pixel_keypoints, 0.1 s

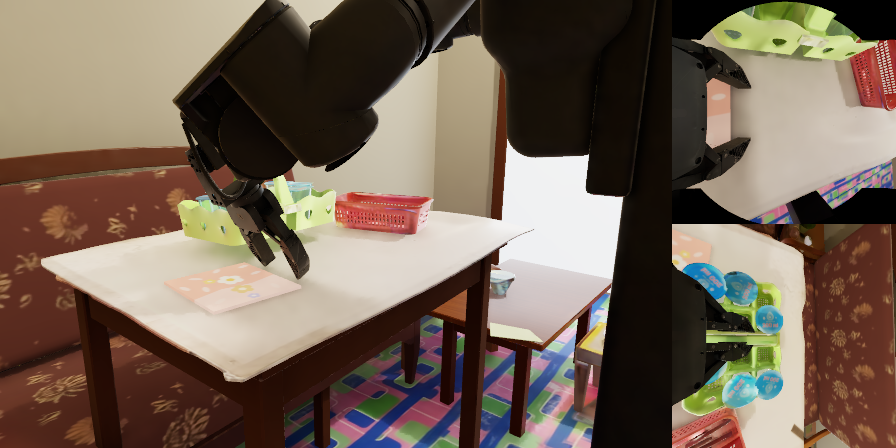R -167 -98 1014, -34 79 51, 67 -18 72, 17. L -83 81 833, 36 79 49, 66 16 -73, 93. Camera 272, -1 -97 -23

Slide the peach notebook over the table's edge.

R436354500417430507425430494 L421488498471583502434560497
